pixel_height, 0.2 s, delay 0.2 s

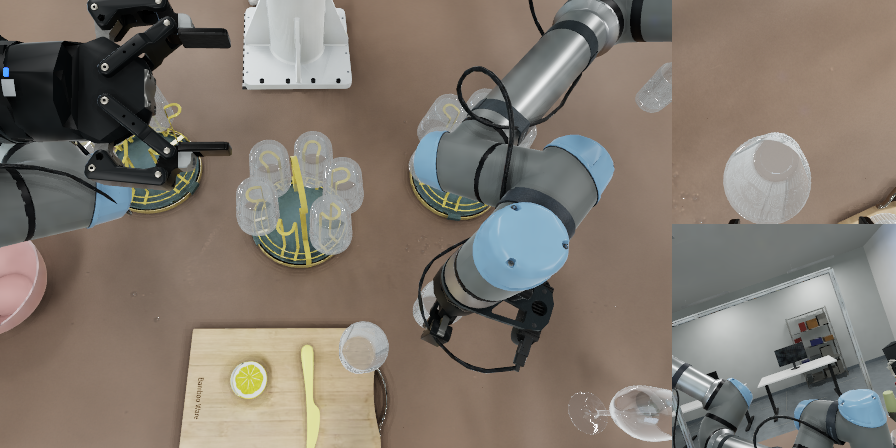R -66 276 235, 100 0 6, 5 33 -94, 87. L 207 667 164, 3 100 6, -43 6 -90, 80. Camera 815, 6 91 41, 100 -7 0

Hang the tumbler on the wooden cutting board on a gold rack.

R231093539 L439308147500503500499
